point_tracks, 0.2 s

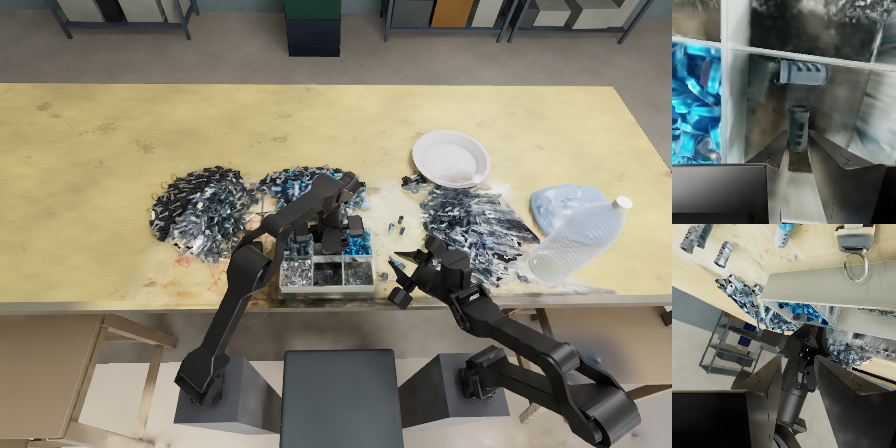R 148 88 888, -62 -36 70, -59 80 -10, 23. L -22 53 1016, -3 55 83, -99 11 -11, 11. Camera 908, 2 -53 -85
0: (433.8, 282.0, 0.804)
1: (399.9, 252.1, 0.890)
2: (390.1, 266.2, 0.886)
10: (328.7, 218.8, 0.916)
11: (322.8, 243.1, 1.014)
12: (333.6, 241.9, 1.017)

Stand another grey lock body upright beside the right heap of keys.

0: (434.0, 280.6, 0.802)
1: (399.9, 251.0, 0.889)
2: (390.0, 265.2, 0.884)
10: (329.1, 214.2, 0.897)
11: (324.0, 239.2, 0.996)
12: (333.4, 238.1, 0.999)
